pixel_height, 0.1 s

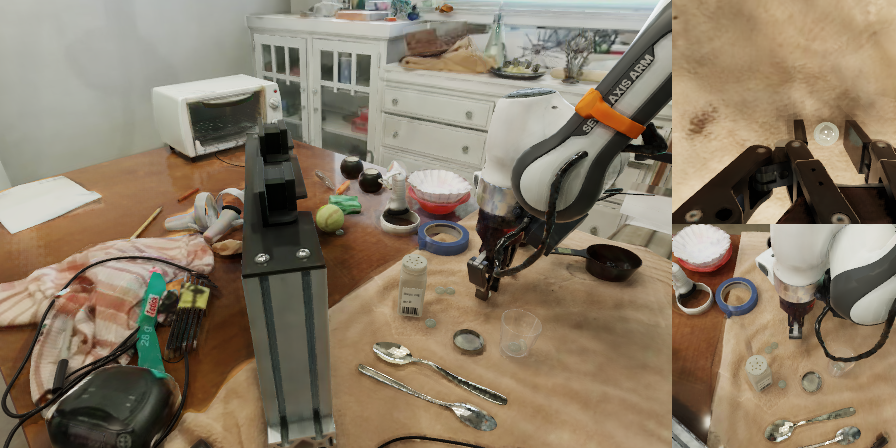R 266 475 573, 1 100 0, -74 0 -68, 34. Camera 491, -1 51 86, 100 1 0

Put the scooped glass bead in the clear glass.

R487290016500500500499
